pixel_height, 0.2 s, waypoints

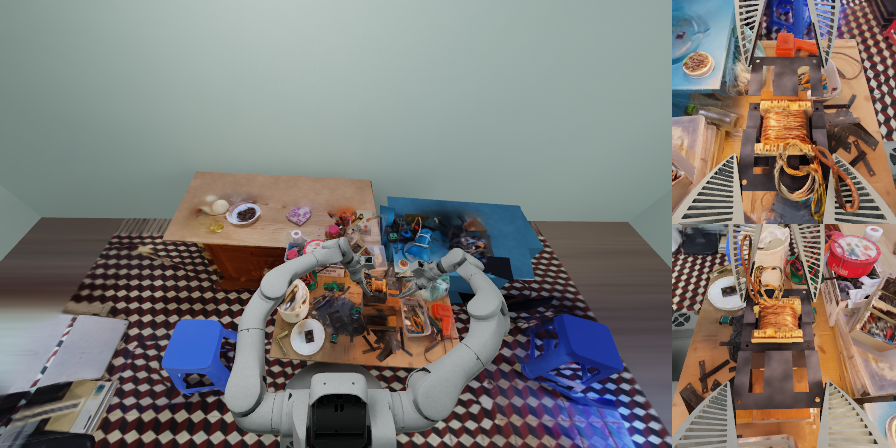R 331 1178 604, -57 82 5, 9 1 100, 99. L 184 1178 617, 48 88 -3, -7 0 -100, 98. Camera 1460, 1 76 65, 100 -2 0

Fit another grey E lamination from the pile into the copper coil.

R400287282500500500497 L371285281499500500497
